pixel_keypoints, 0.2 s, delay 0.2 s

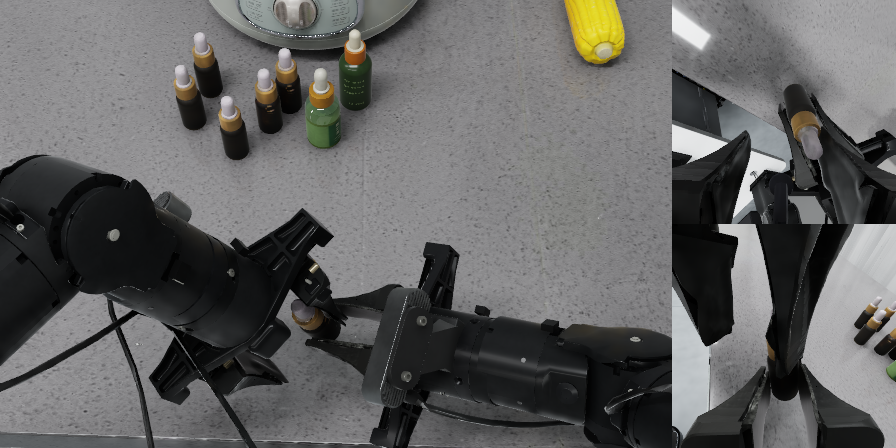R -4 75 657, -83 -11 55, 29 -92 25, 21. L -26 78 614, 48 38 79, 67 -74 -5, 51. Camera 690, -2 -51 -86

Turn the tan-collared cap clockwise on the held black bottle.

R632711512485696520496637515 L376585513501600524422703528
